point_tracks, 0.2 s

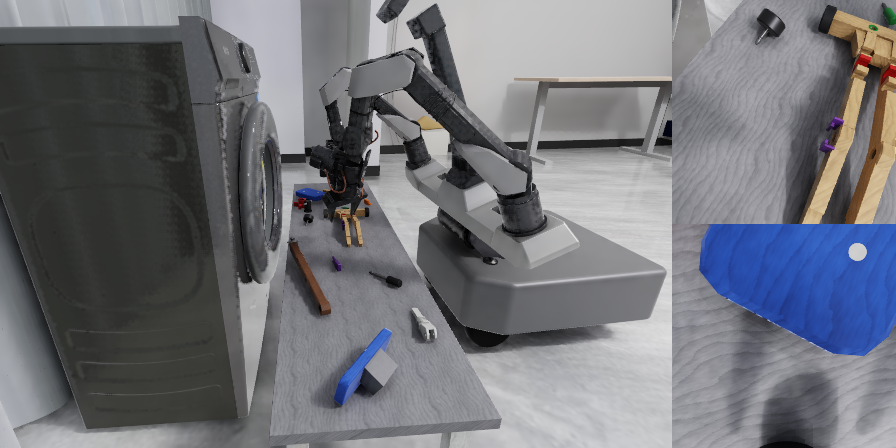R 7 -105 1450, 0 93 37, 23 -36 91, 51. L 18 -23 1036, -11 65 75, 89 -28 37, 55. Camera 770, -1 -93 -37
0: (338.0, 167.0, 1.406)
1: (335.8, 199.9, 1.418)
2: (339.8, 194.6, 1.482)
10: (347.9, 184.7, 0.946)
11: (353.9, 212.3, 1.050)
12: (330.3, 219.7, 1.023)

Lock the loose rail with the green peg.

0: (338.8, 160.4, 1.385)
1: (336.0, 193.8, 1.405)
2: (341.6, 187.6, 1.467)
10: (347.8, 184.7, 0.946)
11: (354.1, 212.3, 1.050)
12: (330.0, 219.7, 1.022)
